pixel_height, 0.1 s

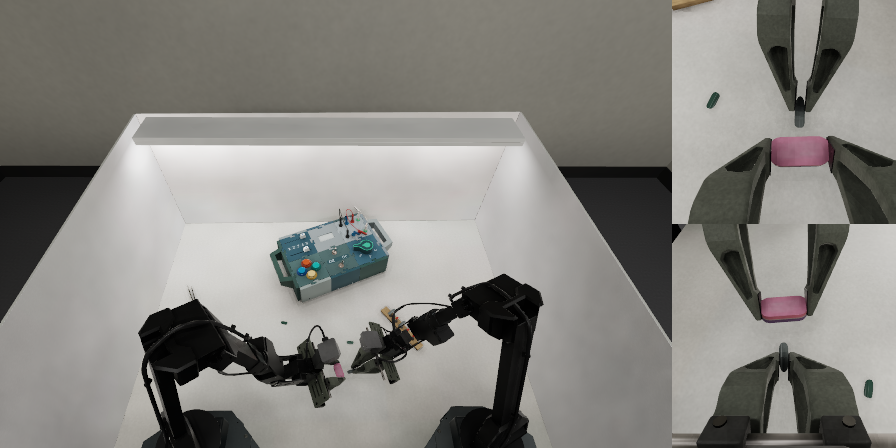R 63 916 317, -68 71 -18, -25 1 97, 5. L 11 899 303, 65 72 24, 35 -1 -94, 36. Camera 975, 1 74 67, 100 -1 0

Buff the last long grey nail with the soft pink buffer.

R357369059500500500495 L337372075499500500464
